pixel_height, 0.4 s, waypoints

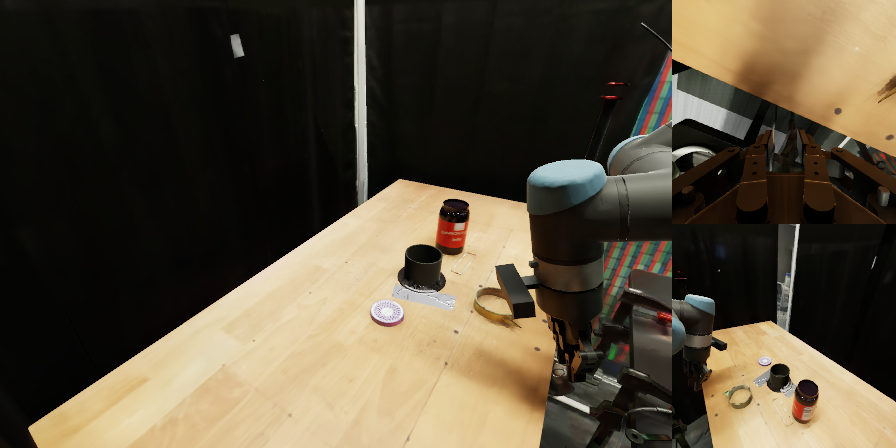R 337 419 333, 26 96 -10, 18 5 98, 27. Camera 464, -1 47 88, 100 3 0

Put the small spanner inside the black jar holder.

R636410035500515479501
